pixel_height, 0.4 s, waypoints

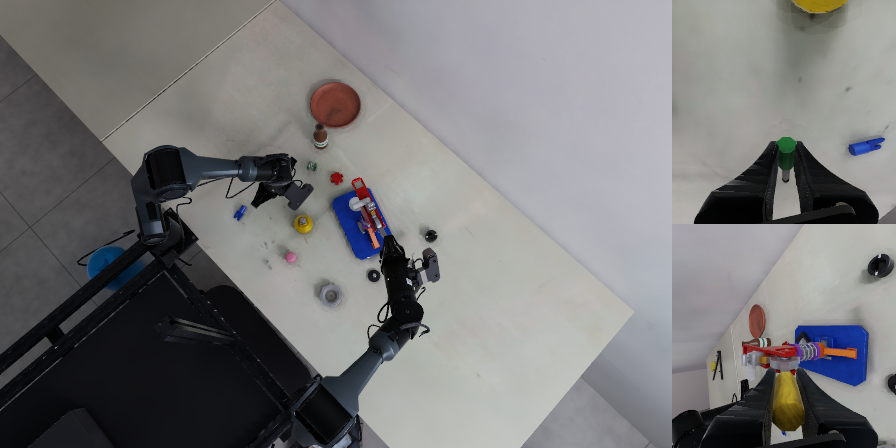R 125 1130 267, -7 55 83, 23 82 -52, 18. L -175 1281 460, -19 97 15, -62 0 -78, 15. Camera 1337, 0 96 27, 100 0 0

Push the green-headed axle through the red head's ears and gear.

R391244208500500500482 L272190053501540500485
